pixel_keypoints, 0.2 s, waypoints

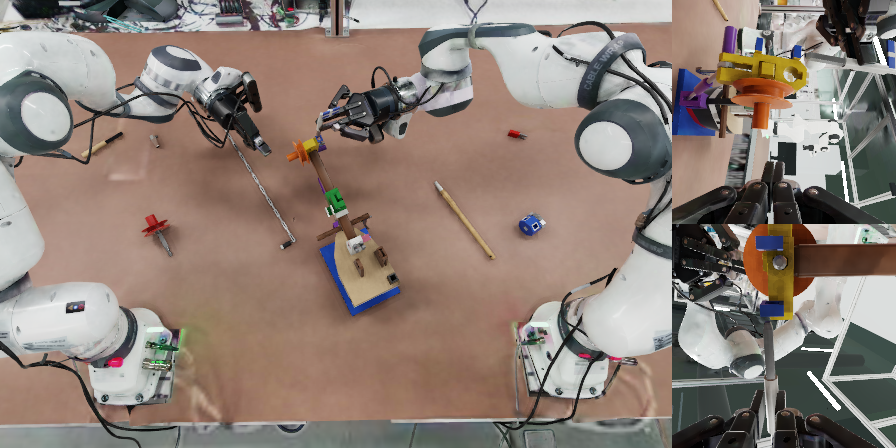R -25 -214 848, -85 37 -37, 41 91 -5, 10. L -168 -174 934, 67 70 -25, 3 -36 -93, 1. Camera 1042, -1 -34 -94

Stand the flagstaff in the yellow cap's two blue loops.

R535330501488346501491359501 L398341500428387504430392497
